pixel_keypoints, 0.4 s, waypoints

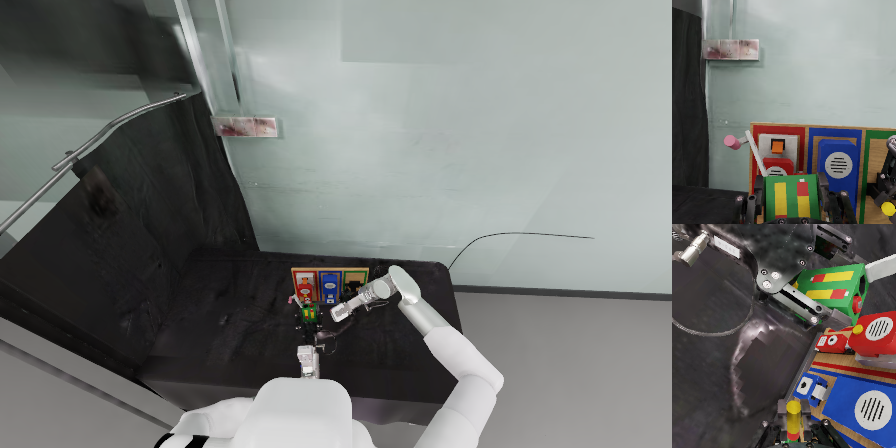R 21 289 1096, -54 44 72, -49 -86 15, 13. L -92 297 1055, -6 -90 44, 100 -8 -3, 52. Camera 1186, 1 -68 -74

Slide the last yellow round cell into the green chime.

R516587502488604478489596483 L474685501481628501465631500
